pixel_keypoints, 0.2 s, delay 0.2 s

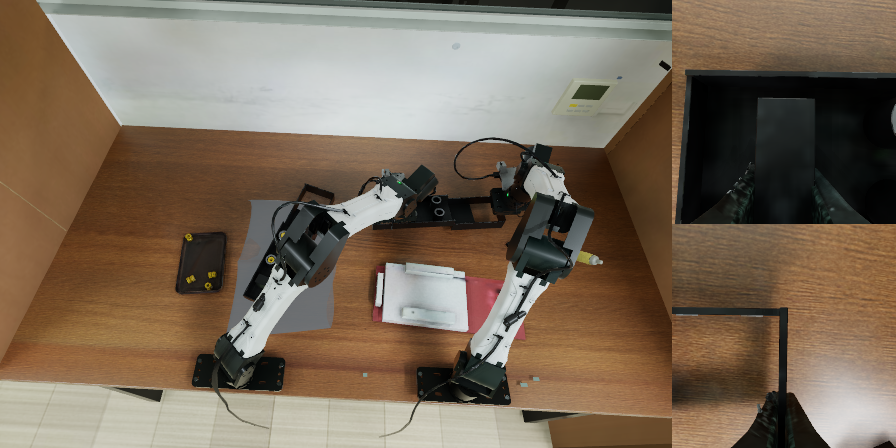R 459 -42 1054, 3 26 96, 100 -5 -2, 3. L 149 -33 1033, 1 5 100, 100 -5 -1, 23. Camera 925, 2 -52 -85

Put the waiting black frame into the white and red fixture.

R700477410674493423680494423 L565491419563492429555492429
